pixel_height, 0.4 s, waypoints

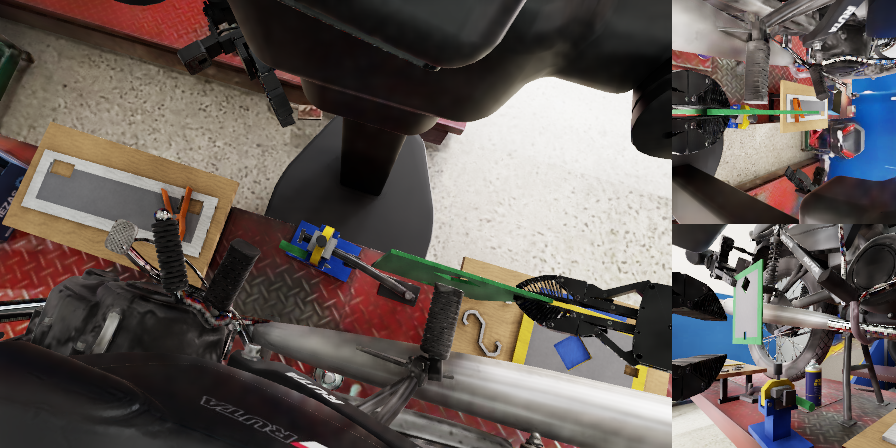R -92 694 321, 45 0 -89, 0 100 0, 35. L 226 491 -1, -79 56 25, 30 0 95, 5. Camera 926, 0 99 17, 100 0 0

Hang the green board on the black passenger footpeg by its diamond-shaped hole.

R286116231500500500499 L518307431499500499495
